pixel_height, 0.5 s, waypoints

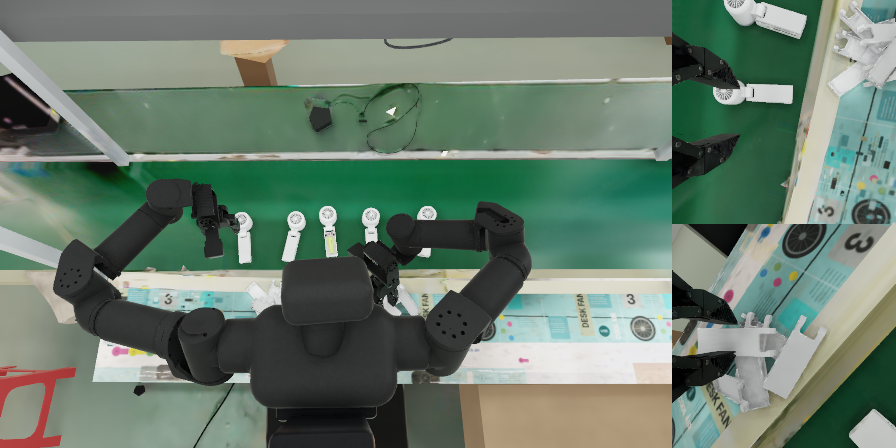R 142 1259 168, 13 90 -42, 78 17 60, 37. L -363 1185 387, -8 100 2, -98 -7 -19, 62. Camera 1323, -1 94 33, 100 1 0

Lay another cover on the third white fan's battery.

R389307076500500500490 L224232138500500500501
